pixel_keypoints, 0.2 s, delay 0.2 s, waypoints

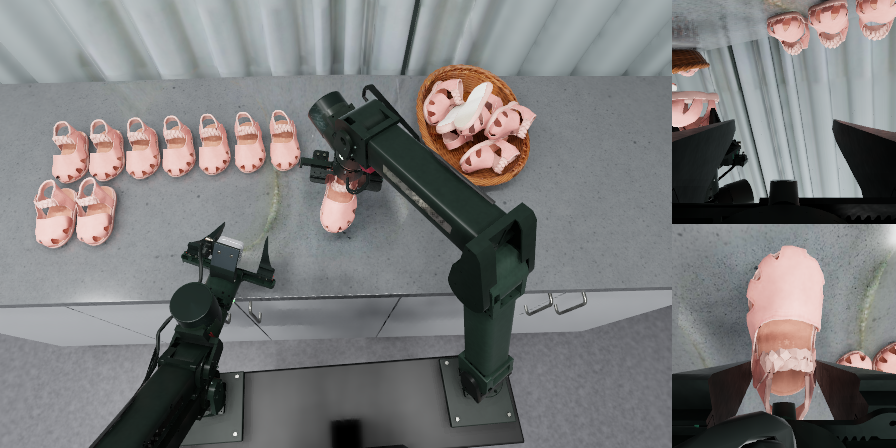R 15 -85 784, -9 18 98, -99 -14 -6, 58. L -175 22 750, 24 -81 53, -95 -31 -5, 84. Camera 823, 0 -41 -91

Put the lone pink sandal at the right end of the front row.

R506400479517431484483413486 L392584495397484487447519489
